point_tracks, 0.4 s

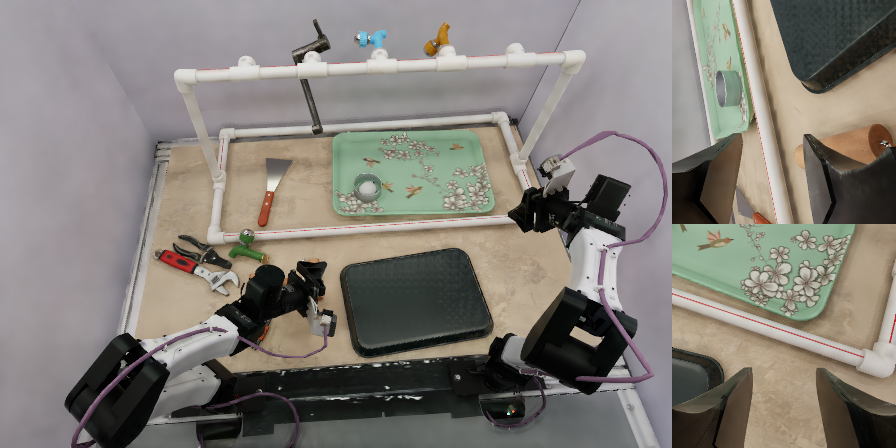R 427 -34 936, -34 -41 85, 92 -34 20, 46. L -33 120 946, 80 -18 57, -15 87 48, 45. Camera 971, -2 -51 -86
0: (564.8, 231.2, 0.834)
1: (510.3, 214.0, 0.929)
2: (534.1, 204.4, 0.942)
10: (276.1, 290.1, 0.877)
11: (320.1, 287.1, 0.961)
12: (323.7, 264.4, 0.930)

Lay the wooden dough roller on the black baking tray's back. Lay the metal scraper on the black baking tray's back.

0: (565.0, 231.3, 0.834)
1: (510.4, 214.1, 0.929)
2: (534.1, 204.4, 0.942)
10: (270.2, 274.1, 0.886)
11: (312.1, 268.8, 0.977)
12: (307.9, 242.5, 0.959)
